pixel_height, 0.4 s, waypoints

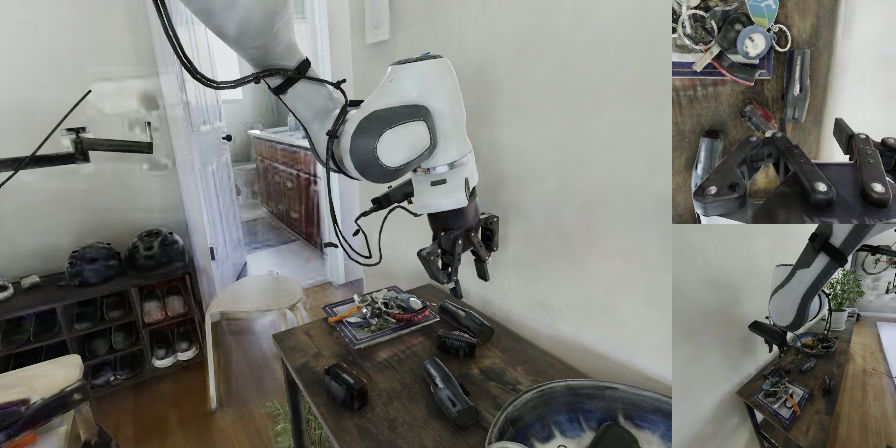R 189 304 567, 25 96 9, 87 -26 42, 53. Camera 404, -2 32 95, 100 7 0

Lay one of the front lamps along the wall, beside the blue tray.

R477288087504501500501
